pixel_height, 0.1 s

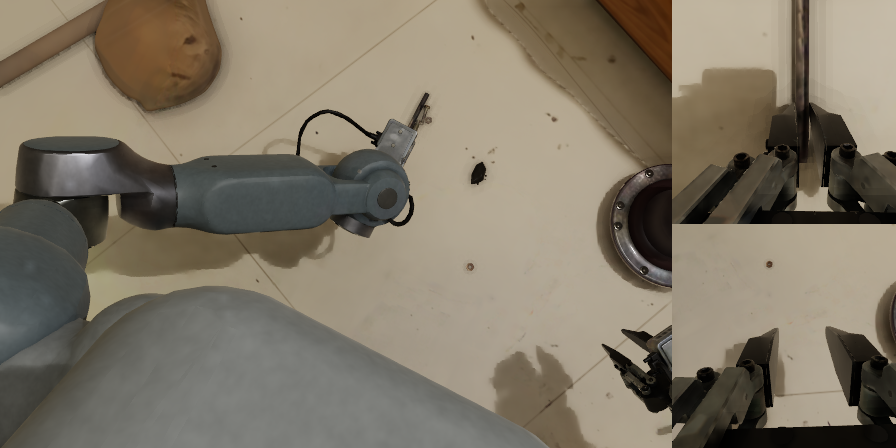R 360 968 15, -30 85 43, 82 0 58, 32. L 76 1191 280, 11 96 25, 89 2 -46, 9. Camera 1207, 0 99 17, 100 0 0

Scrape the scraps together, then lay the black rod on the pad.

R618342239500500500501 L395183017500512499491
